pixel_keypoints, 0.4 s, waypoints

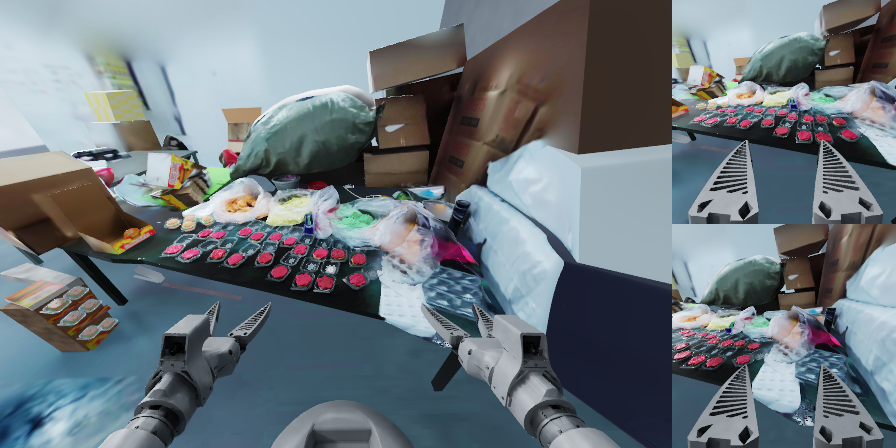R 288 215 491, 1 -19 98, 100 1 -1, 119. L -235 212 490, 0 -21 98, 100 2 0, 119. Base. Camera 657, 0 -84 -54

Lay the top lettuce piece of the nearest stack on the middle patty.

L379683500434625500382624500 B517510498
